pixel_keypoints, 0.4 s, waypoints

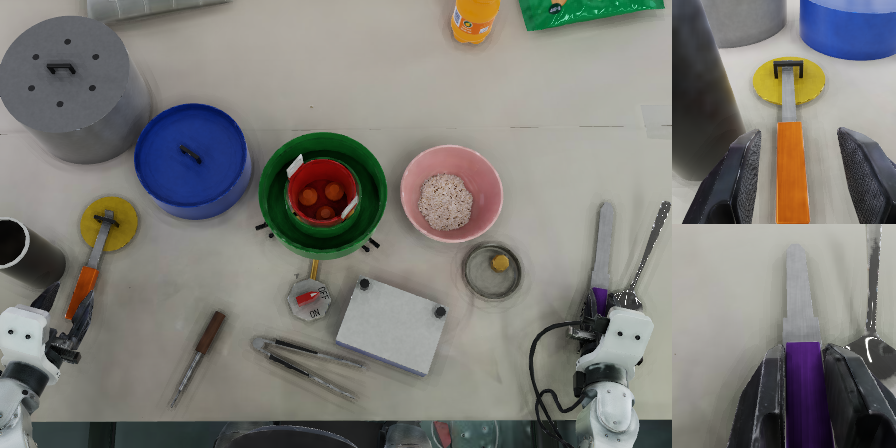R 343 99 919, 19 -77 61, 98 19 -7, 20. L -329 89 882, 24 -76 61, 96 26 -6, 39. Camera 923, 0 -29 -96

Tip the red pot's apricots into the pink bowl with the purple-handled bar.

R767736486754609488770613489 L191734499262616500215597500
